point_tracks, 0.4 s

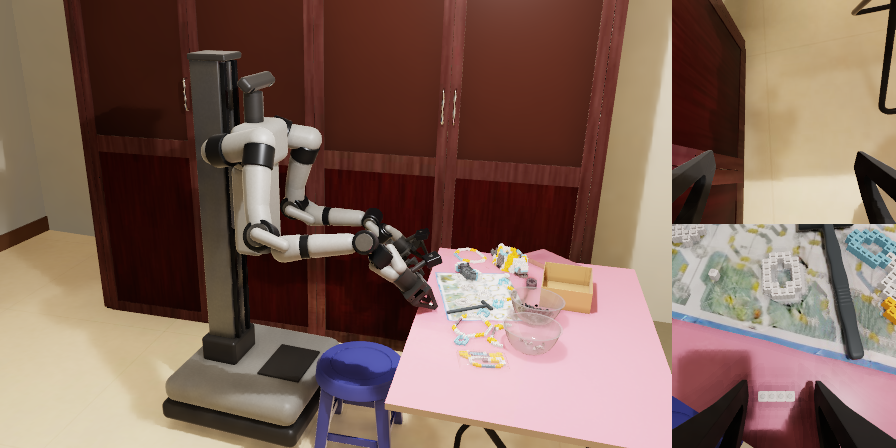R 257 211 1767, 69 61 38, 21 33 -92, 42. L 304 143 2257, 74 67 12, -33 50 -80, 89. Base. Camera 820, 0 -94 -34
0: (401.7, 276.4, 1.721)
1: (426.9, 297.0, 1.795)
2: (434.8, 307.2, 1.739)
10: (398.8, 242.4, 2.243)
11: (420.4, 274.4, 2.213)
12: (427.4, 256.9, 2.301)
base: (0.000, 0.000, 0.000)

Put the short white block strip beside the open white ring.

0: (401.7, 277.5, 1.722)
1: (426.8, 298.1, 1.796)
2: (434.8, 308.4, 1.738)
10: (398.8, 242.4, 2.243)
11: (420.5, 274.4, 2.213)
12: (427.4, 256.9, 2.301)
